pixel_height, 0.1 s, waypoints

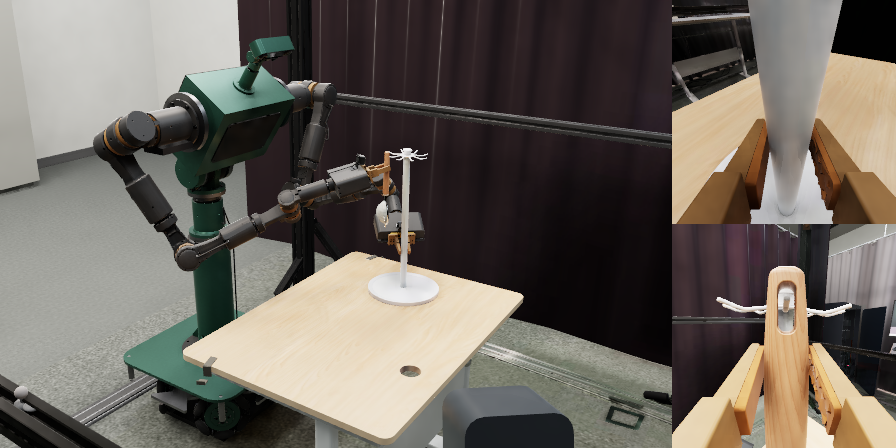R 132 476 1754, 95 -26 18, 18 -2 -98, 22. L 197 728 1777, 7 31 -95, -100 1 -7, 19. Camera 857, 0 34 94, 100 0 0

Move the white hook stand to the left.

R385168381502500501478 L404250129501500500481
